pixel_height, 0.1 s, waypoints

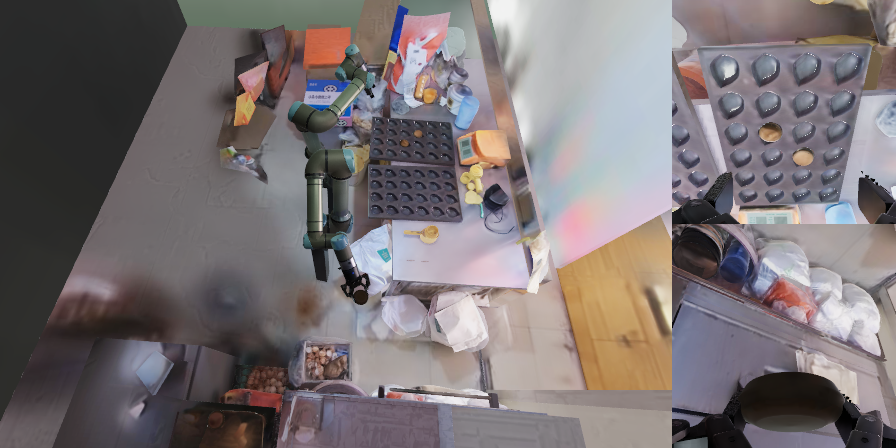R 120 1532 396, 36 64 -68, 88 0 47, 66. L 238 1416 1668, 50 86 -6, 14 0 99, 88. Camera 1828, 0 89 46, 100 0 0

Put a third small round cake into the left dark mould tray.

R370290296501489500465 L374092413500500500499
